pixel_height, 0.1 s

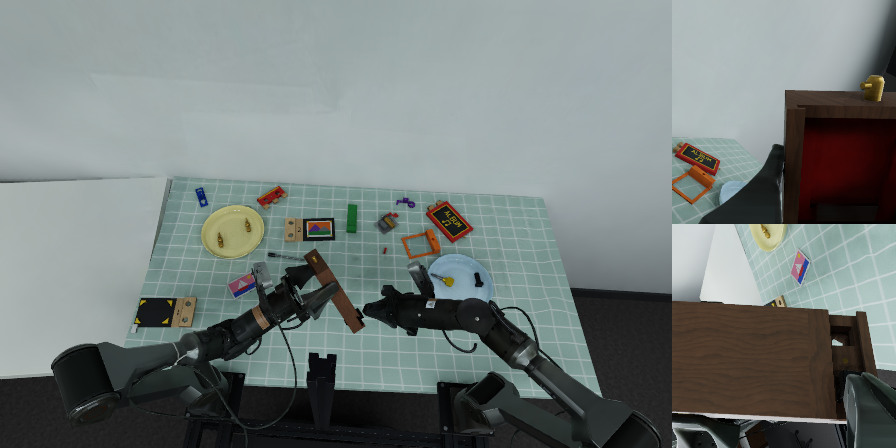R 92 782 278, -79 57 24, 48 81 -33, 0. L -6 721 323, 83 -23 52, 33 -54 -77, 86. Camera 1025, 2 85 53, 100 -3 0

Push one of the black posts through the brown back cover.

R367310237497504502500 L323277303500500500488
